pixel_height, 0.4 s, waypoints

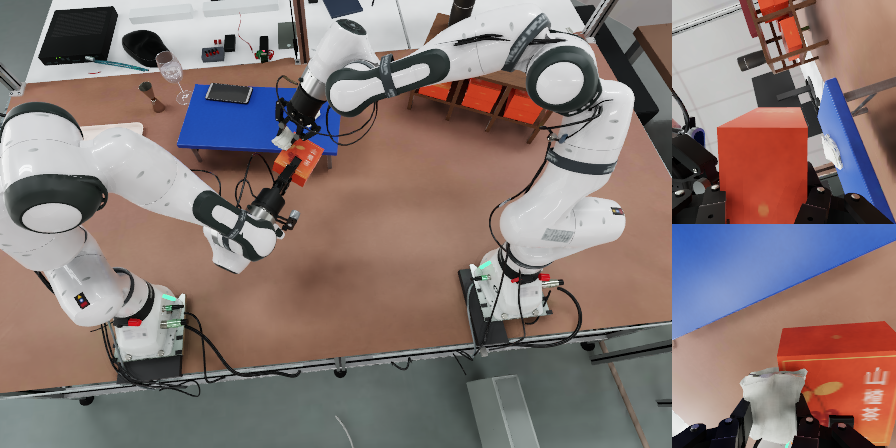R -157 855 681, -51 84 -18, 79 37 -48, 37. L -137 915 628, 46 2 89, -29 95 14, 50. Camera 1136, -2 90 43, 100 2 0

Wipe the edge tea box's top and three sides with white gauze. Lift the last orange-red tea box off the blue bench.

R282134285501498503463 L296166217501501503461
